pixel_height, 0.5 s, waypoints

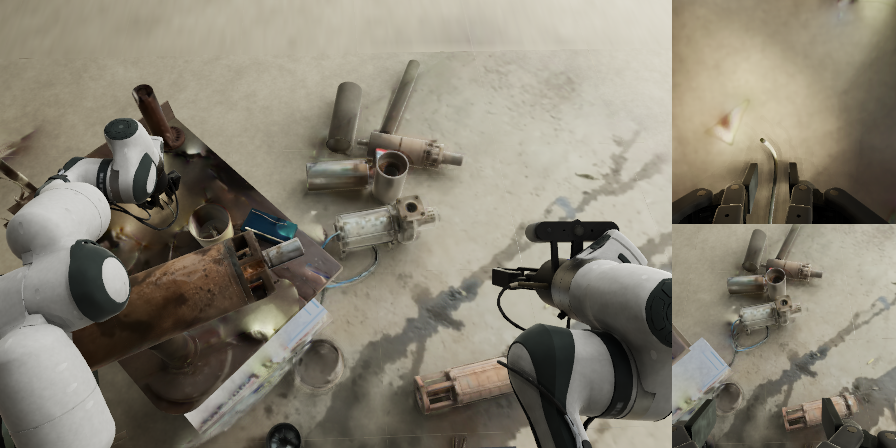R 341 767 288, -3 88 47, 100 2 2, 89. L -464 1144 635, -6 100 5, 70 1 71, 30. Camera 1158, 1 90 45, 100 -1 0

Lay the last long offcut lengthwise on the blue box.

L165202010501500500500
